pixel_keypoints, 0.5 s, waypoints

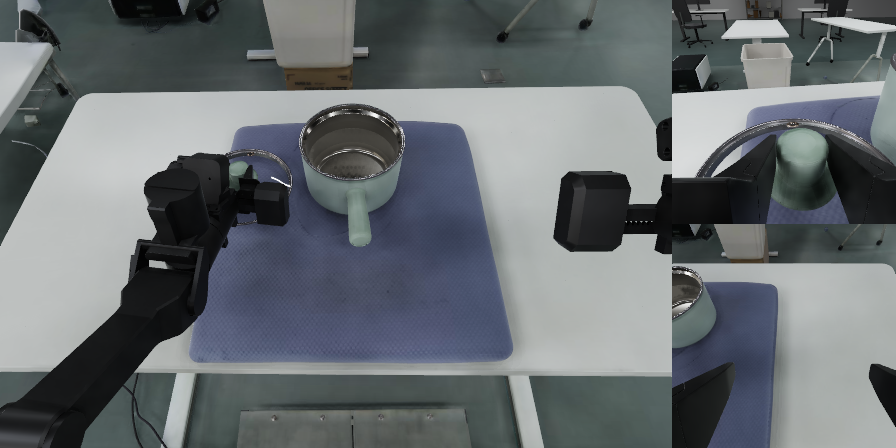R 274 -29 410, 1 -28 96, 100 -1 -1, 86. L -149 -80 649, 14 -66 74, 99 10 -10, 27. Camera 612, -3 -56 -83

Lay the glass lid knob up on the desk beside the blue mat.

R858499532708451522816450527 L284544486310461496296463487
